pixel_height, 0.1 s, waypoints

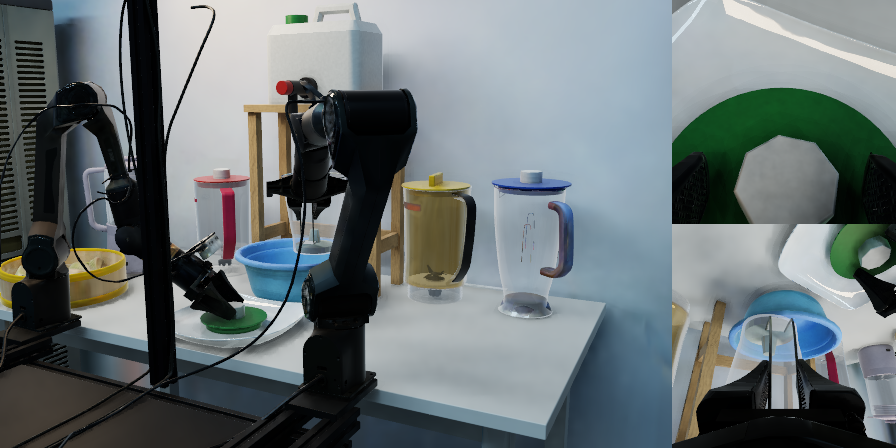R -54 201 1195, -9 69 72, -99 -1 -12, 23. L -193 378 1207, 80 60 -5, -6 0 -100, 64. Camera 421, 0 18 98, 100 1 0

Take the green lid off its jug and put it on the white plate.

R302207220498500499477 L232304047501499499501
